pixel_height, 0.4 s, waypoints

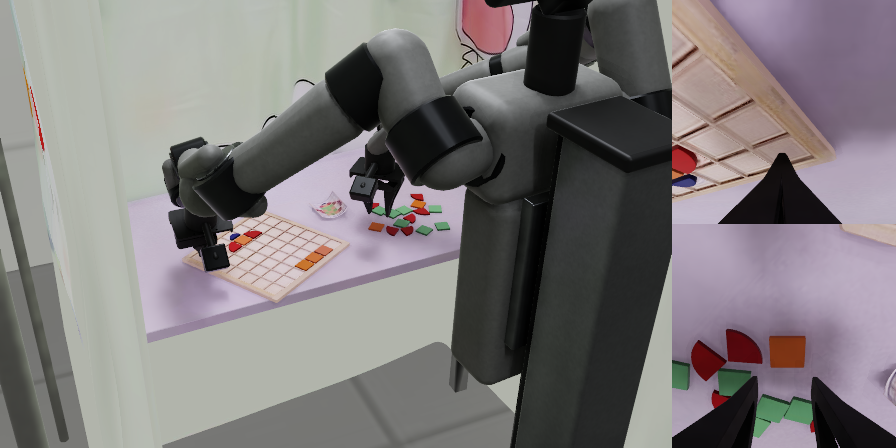R 83 829 1410, 1 100 0, -93 1 37, 34. L -249 849 1296, -14 93 33, -92 0 -39, 0. Camera 867, 0 52 85, 100 0 0

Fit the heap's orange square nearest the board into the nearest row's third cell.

R378222009500498502499 L200252016499500500500
